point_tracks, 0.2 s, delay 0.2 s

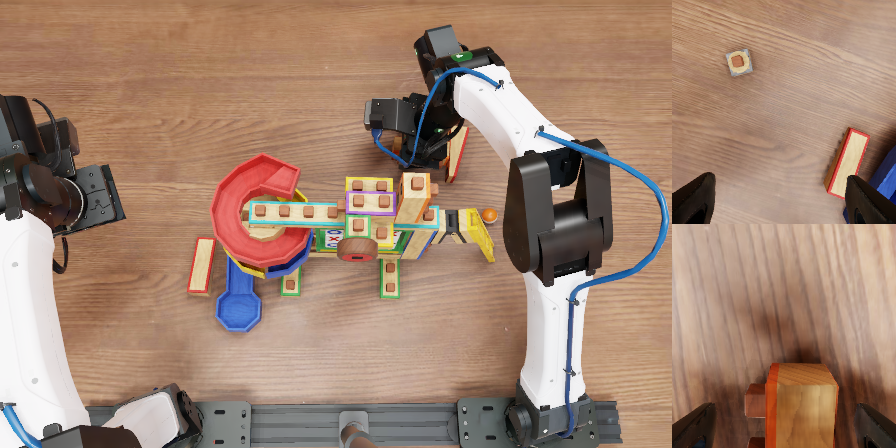R 119 -129 960, -26 28 92, 8 -95 31, 66. L -317 -22 726, -10 1 99, 95 -30 10, 62. Camera 910, 2 -31 -95
0: (436.1, 115.5, 0.849)
1: (405.0, 171.1, 0.947)
2: (407.4, 125.0, 0.974)
10: (51.1, 202.4, 0.606)
11: (120.1, 197.1, 0.730)
12: (56.6, 216.1, 0.722)

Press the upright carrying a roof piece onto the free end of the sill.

0: (431.5, 119.4, 0.864)
1: (401.0, 173.6, 0.962)
2: (404.5, 128.2, 0.989)
10: (51.1, 202.5, 0.606)
11: (120.6, 197.1, 0.730)
12: (56.4, 216.2, 0.722)
